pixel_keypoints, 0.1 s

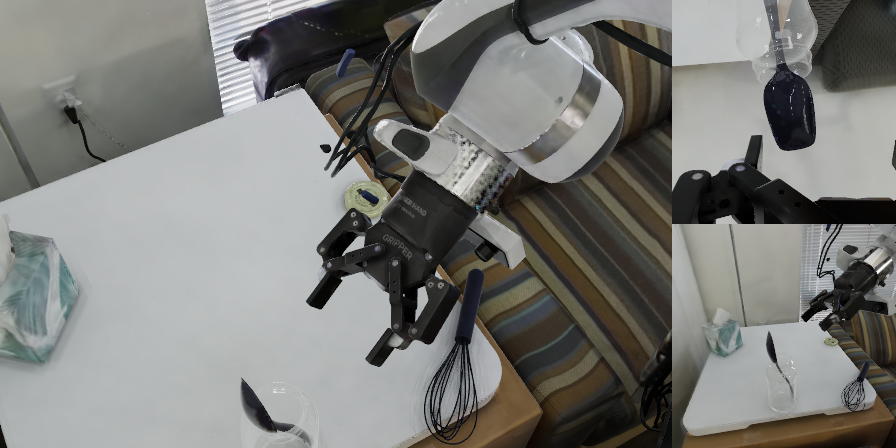R 5 107 748, -58 81 10, 61 51 -61, 88. Camera 929, 0 -59 -81

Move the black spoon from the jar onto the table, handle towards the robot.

R570551512456638500527750516
